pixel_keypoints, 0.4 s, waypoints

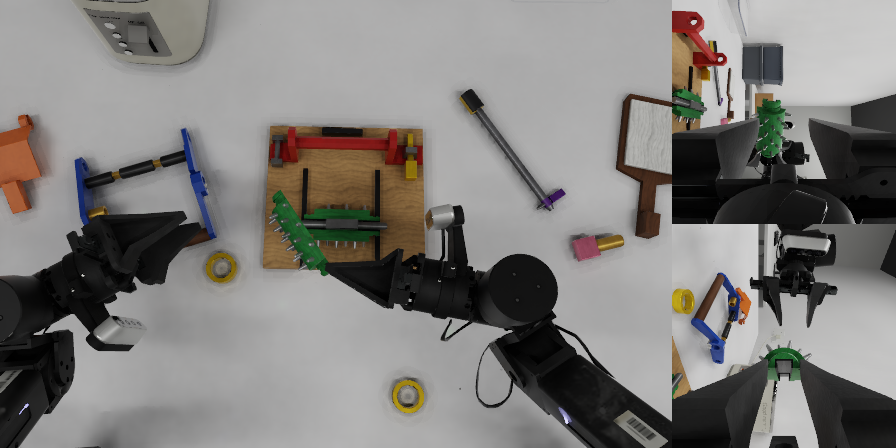R 0 51 581, -98 -18 7, -5 -15 -99, 27. L -164 0 577, 88 -47 5, -7 -23 -97, 45. Camera 759, 0 -24 -97

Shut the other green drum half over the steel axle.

R609600494499568468498567514 L272574510365499501382511511
